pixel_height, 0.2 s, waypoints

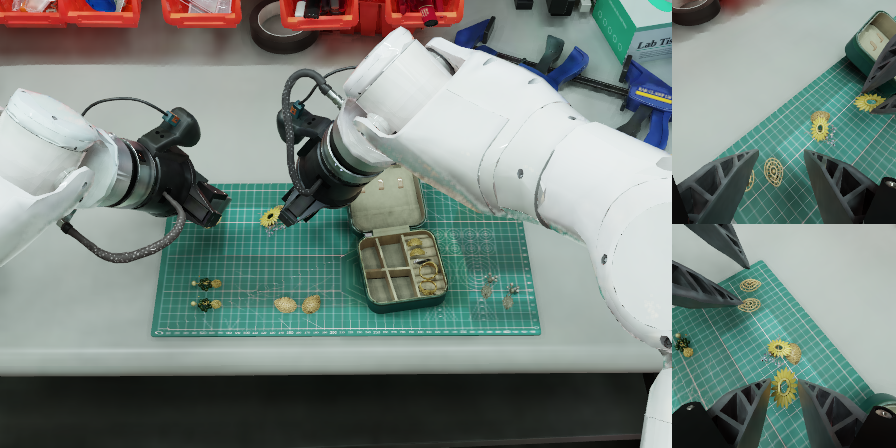R -36 786 576, -38 89 25, 59 3 81, 21. L -147 784 594, 42 78 46, 73 1 -69, 36. Camera 850, 0 82 57, 100 0 0

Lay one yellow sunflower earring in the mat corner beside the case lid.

R327203071499512499497 L227198060500503499501
